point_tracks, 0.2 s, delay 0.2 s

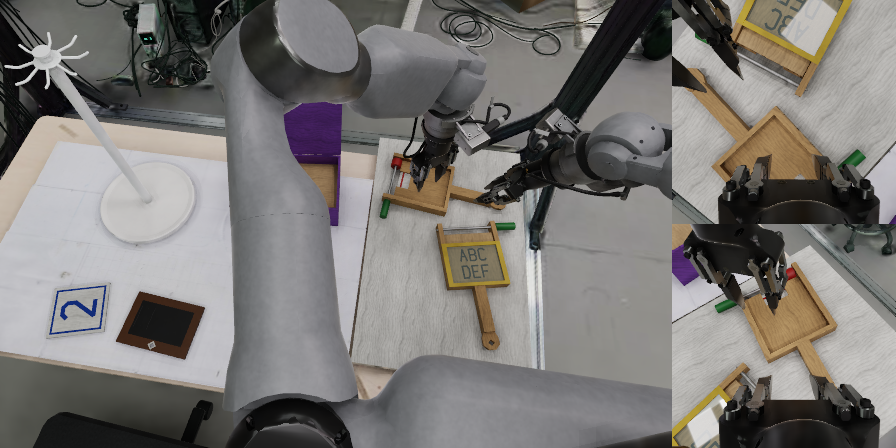R 304 -63 909, -40 18 90, 65 -63 42, 41. L 196 -86 940, 5 47 88, -85 48 -22, 45. Camera 872, 0 -47 -88
0: (529.7, 177.4, 0.801)
1: (475.7, 202.8, 0.896)
2: (491.0, 184.8, 0.922)
10: (436.4, 148.5, 0.834)
11: (415.5, 190.7, 0.933)
12: (439.9, 176.6, 0.947)

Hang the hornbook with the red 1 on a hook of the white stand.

0: (528.1, 191.5, 0.758)
1: (472.9, 211.9, 0.860)
2: (495.8, 199.3, 0.881)
10: (450.2, 145.1, 0.844)
11: (433.0, 191.4, 0.937)
12: (450.4, 171.7, 0.958)
